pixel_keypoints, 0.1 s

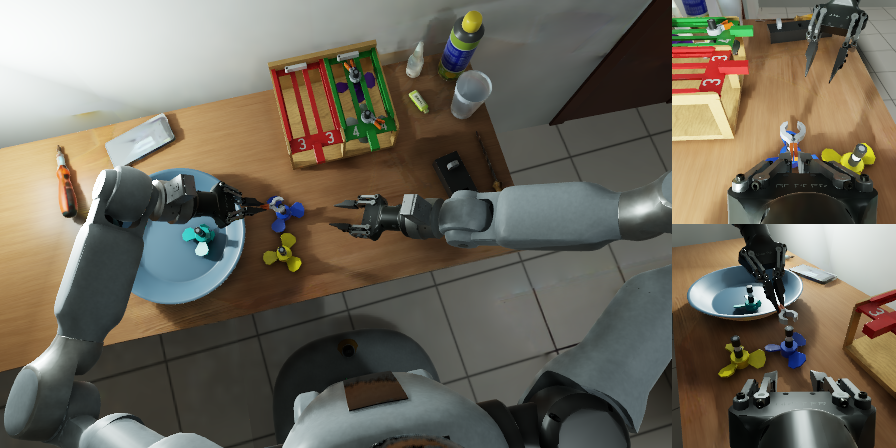R -1 -19 1051, -80 -5 60, 23 -95 23, 40. L -158 -36 1058, 70 2 71, 19 96 -22, 9. Camera 1109, 0 -23 -97

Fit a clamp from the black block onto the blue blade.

R547491501496509500503466501 L380472504429483504427470502
